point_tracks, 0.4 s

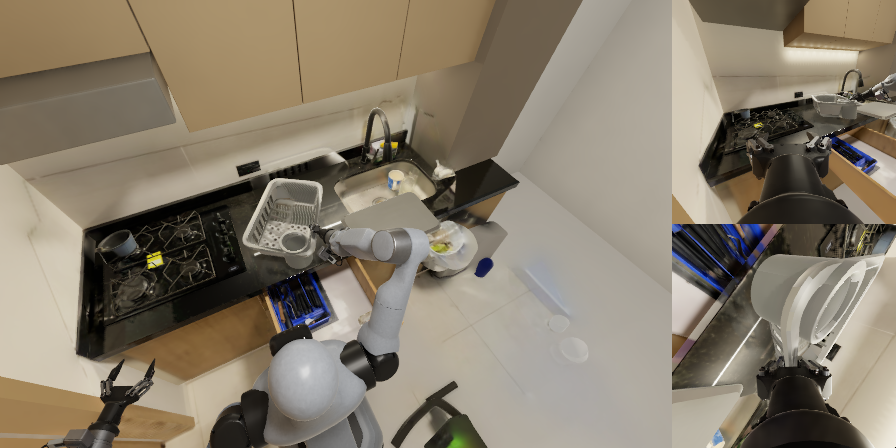R -111 17 1323, -49 -19 85, -68 -52 -51, 24. L -594 411 881, -4 -61 79, 100 0 4, 90. Camera 1185, 0 -61 -80
0: (323.5, 233.6, 1.221)
1: (315.0, 230.1, 1.335)
2: (308.0, 225.2, 1.312)
10: (116.6, 404.0, 0.786)
11: (157.6, 360.0, 0.883)
12: (120.2, 360.8, 0.878)

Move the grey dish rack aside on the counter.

0: (323.4, 232.8, 1.220)
1: (313.0, 227.8, 1.327)
2: (309.8, 225.6, 1.317)
